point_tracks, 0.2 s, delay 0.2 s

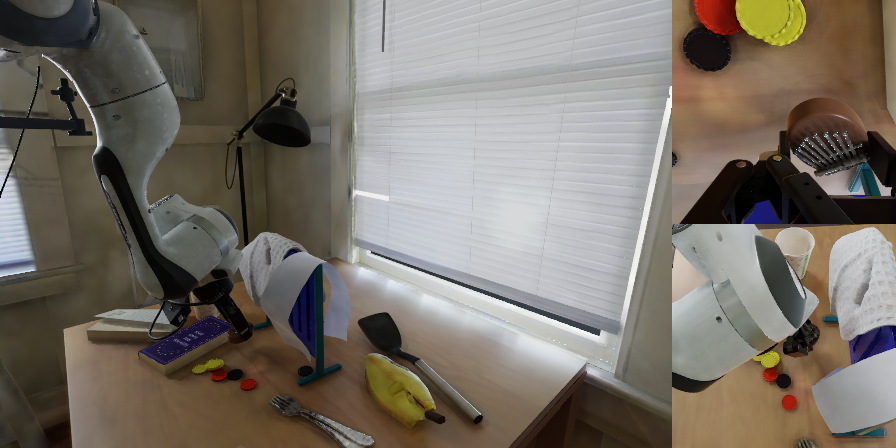R -217 243 819, 32 82 48, -59 -23 78, 58. Camera 481, -1 -97 -24
0: (216.8, 291.6, 0.762)
1: (248.3, 337.6, 0.789)
2: (235.4, 322.1, 0.850)

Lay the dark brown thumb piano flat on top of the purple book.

0: (184.4, 282.5, 0.763)
1: (214.4, 325.4, 0.802)
2: (209.5, 318.5, 0.832)
